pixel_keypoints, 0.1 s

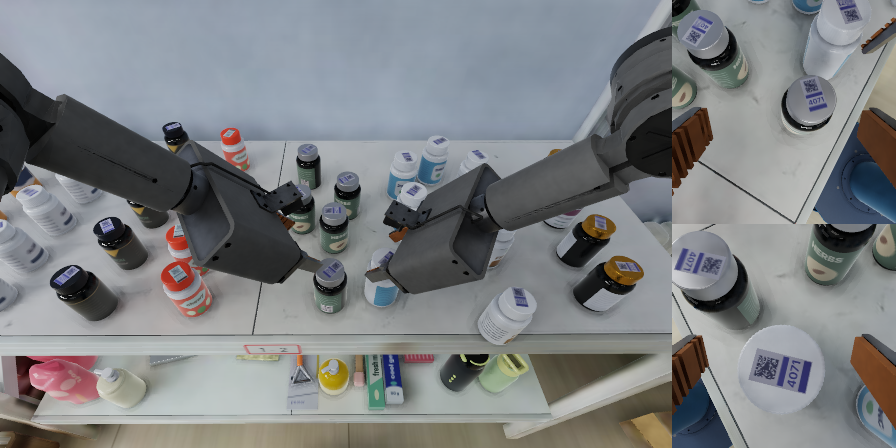R 69 41 430, -49 33 80, 50 -65 57, 68. L -47 23 395, 50 32 80, 51 65 -57, 68. Base. Head 0 49. Camera 453, 0 -66 -75

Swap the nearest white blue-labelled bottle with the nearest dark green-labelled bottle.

R619512525536589521562520518 L386476500 B500500500 E500499
